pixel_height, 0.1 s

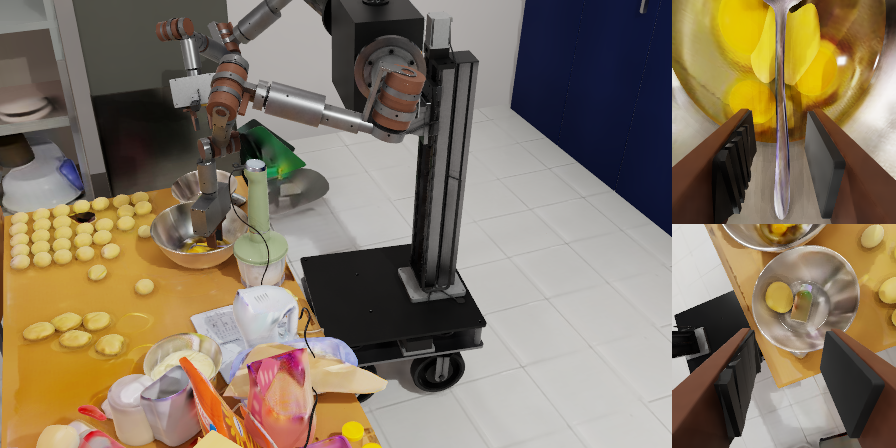R -388 1033 2024, 15 91 -40, -97 20 10, 36. L -333 1225 1713, 0 100 0, 31 0 95, 28. Base. Head 18 54. Camera 1282, 0 56 83, 100 0 0

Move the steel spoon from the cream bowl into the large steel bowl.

R204125249500500500499 L215237066500500500499 E500500
